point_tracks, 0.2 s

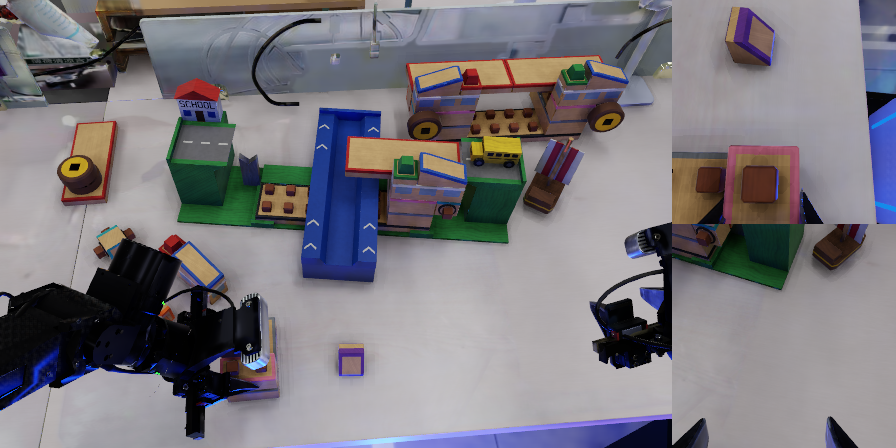R 299 80 593, -21 -16 96, 96 -22 17, 53. L -102 172 669, 64 38 67, 11 82 -56, 31. Camera 710, 1 -56 -83
0: (725.0, 343.6, 0.477)
1: (593.7, 310.3, 0.587)
2: (655.5, 292.9, 0.599)
10: (162.0, 347.6, 0.589)
11: (249.1, 393.2, 0.654)
12: (248.2, 350.9, 0.683)

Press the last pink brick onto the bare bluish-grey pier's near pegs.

0: (724.9, 343.5, 0.477)
1: (593.3, 310.4, 0.587)
2: (655.9, 292.8, 0.599)
10: (161.2, 354.8, 0.595)
11: (243.0, 387.5, 0.673)
12: (242.5, 371.2, 0.685)
